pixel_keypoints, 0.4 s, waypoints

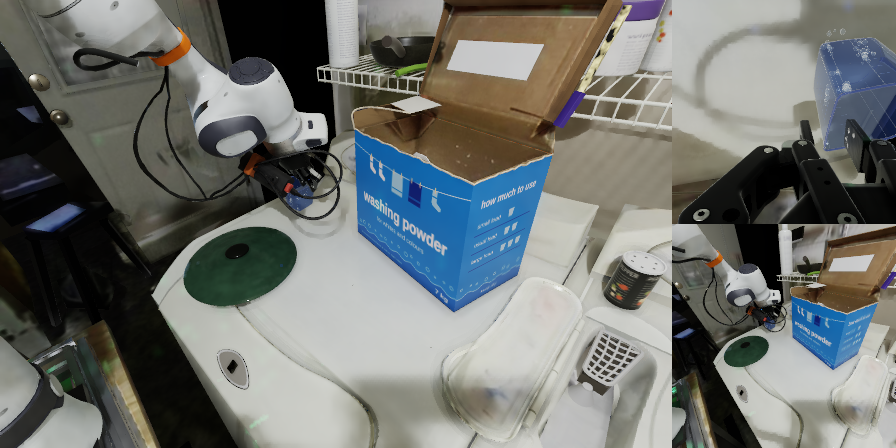R -68 -100 821, 19 42 89, -76 -50 40, 30. Camera 454, -7 -82 -57

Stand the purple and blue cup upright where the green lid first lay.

R446354400477420401450395425
